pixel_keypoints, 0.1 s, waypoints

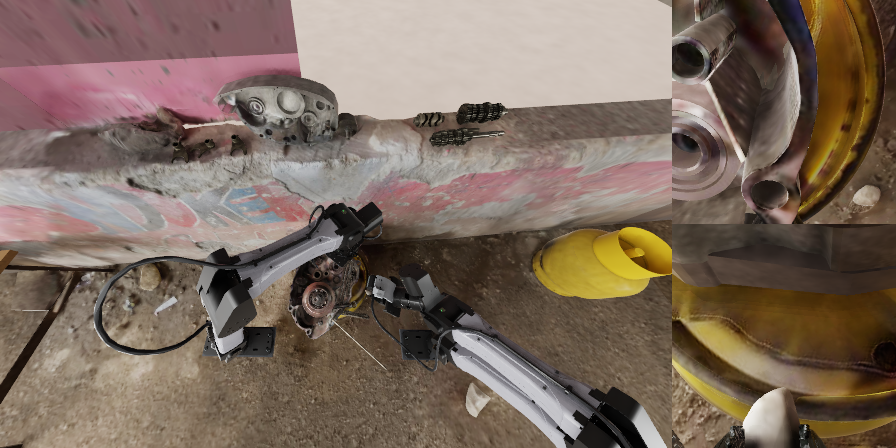R 119 224 656, -64 15 75, 30 -86 42, 19. L 28 97 645, 4 40 92, 64 -72 28, 5. Camera 979, 0 -44 -90

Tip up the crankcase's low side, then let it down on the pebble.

R557601524524602523527589517 L509529530509542524506548528
